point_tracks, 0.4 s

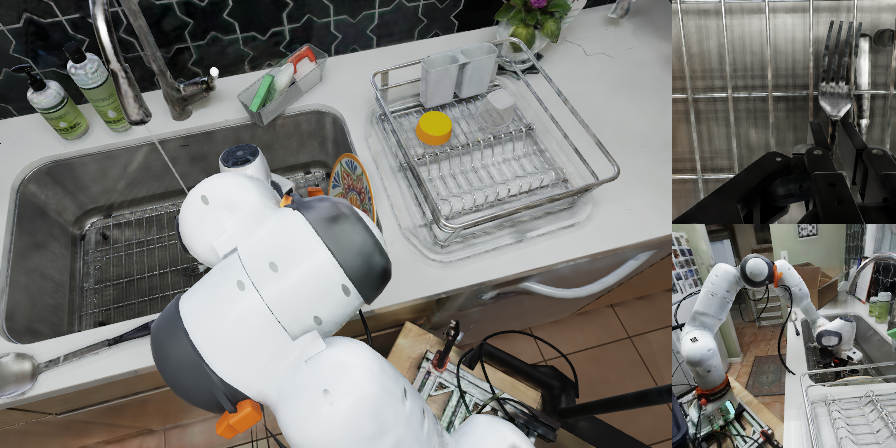R -146 68 1027, 6 55 83, -98 20 -6, 15. Camera 748, -2 -47 -88
0: (264.9, 224.9, 0.927)
1: (282.0, 251.0, 1.028)
2: (267.4, 254.0, 1.026)

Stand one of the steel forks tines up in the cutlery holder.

0: (265.0, 224.3, 0.946)
1: (280.9, 250.3, 1.047)
2: (266.2, 253.1, 1.044)
